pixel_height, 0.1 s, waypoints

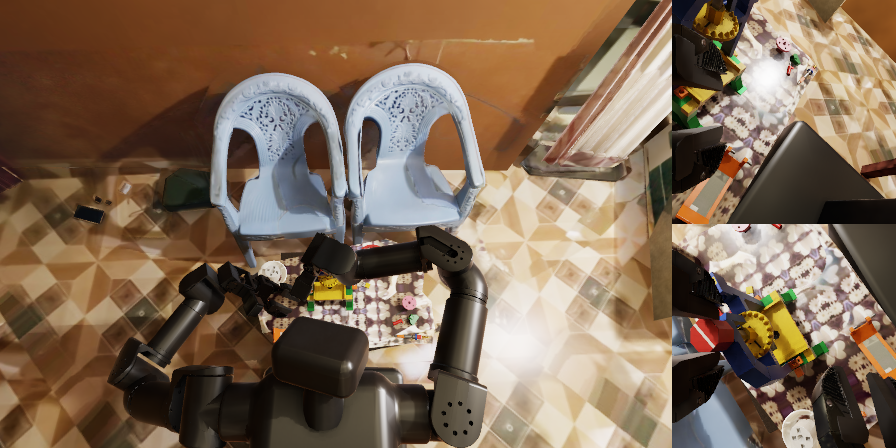R -39 1107 362, 7 99 13, -87 0 49, 32. L -154 1178 261, 69 71 -18, -61 43 -66, 36. Camera 1405, -1 90 43, 100 1 0

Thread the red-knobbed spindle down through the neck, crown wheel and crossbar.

R327269299501501500514 L291305219507514503500
